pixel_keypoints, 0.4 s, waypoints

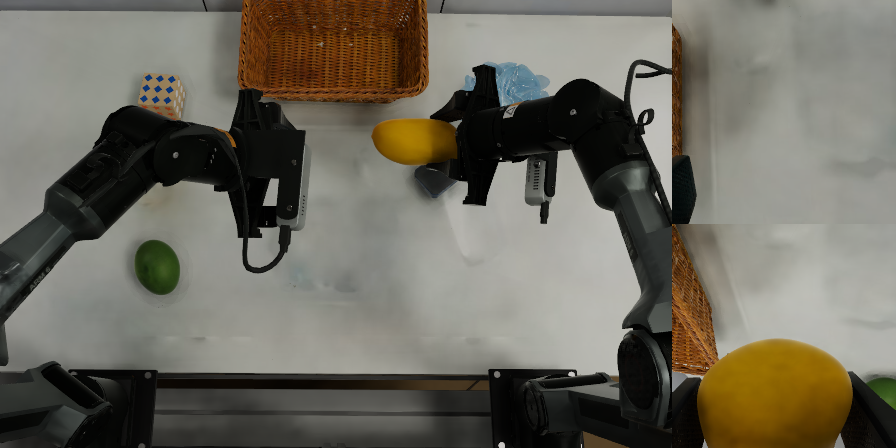R 133 -104 807, -51 0 86, -9 100 -5, 55. L -60 -64 764, 47 3 88, -1 100 -3, 88. Camera 948, 0 -29 -96

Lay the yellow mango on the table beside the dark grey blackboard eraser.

R738342483658312480653393484 L380407492442498491444359494
